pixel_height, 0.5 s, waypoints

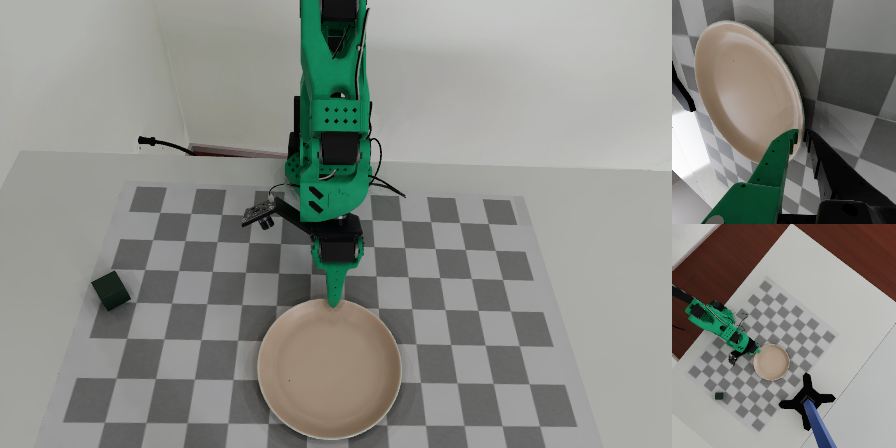R 29 443 239, 3 86 -52, -3 52 86, 4. Camera 469, 5 79 61, 100 -7 0

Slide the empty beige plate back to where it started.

R351304026500490500496
